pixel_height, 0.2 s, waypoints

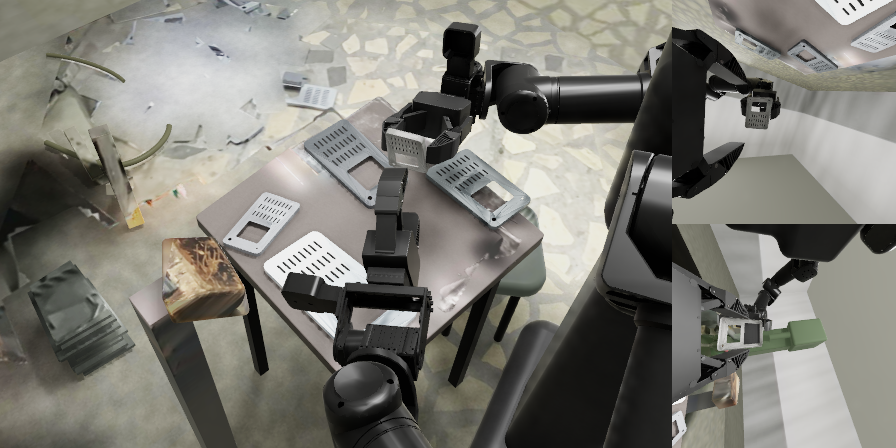R 99 650 617, -47 -30 -83, -88 13 45, 55. L 91 651 558, 19 -8 98, -23 -97 -3, 94. Camera 873, 0 80 60, 100 0 0

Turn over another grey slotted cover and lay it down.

R411146228496501502490 L407178223500500500499
